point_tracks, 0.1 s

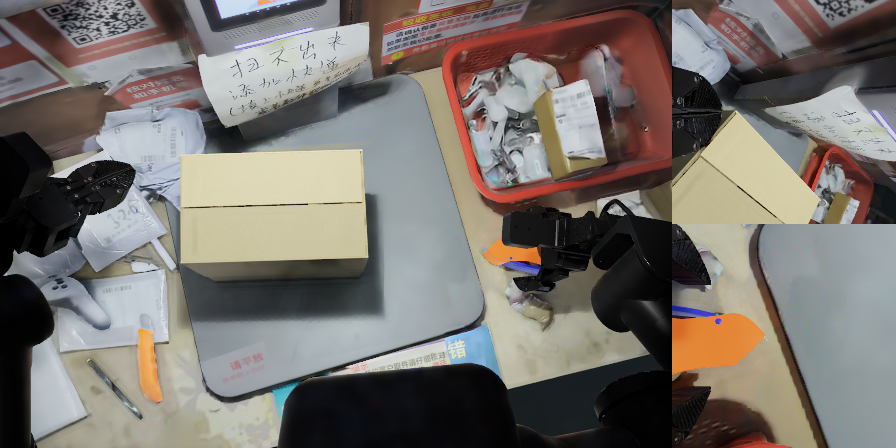R 320 50 1173, -25 15 96, 11 -98 18, 88. L -271 -61 862, 50 -37 79, 71 69 -13, 0. Camera 1181, 0 -18 -98
0: (560.5, 244.9, 1.058)
1: (519.3, 284.0, 1.163)
2: (523.0, 222.5, 1.182)
10: (44.3, 209.8, 0.768)
11: (128.3, 181.7, 0.861)
12: (117.7, 171.0, 0.863)

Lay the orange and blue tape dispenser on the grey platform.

0: (560.3, 244.9, 1.058)
1: (519.1, 282.8, 1.164)
2: (522.6, 223.6, 1.182)
10: (44.7, 209.9, 0.768)
11: (128.5, 181.7, 0.861)
12: (117.9, 171.1, 0.863)
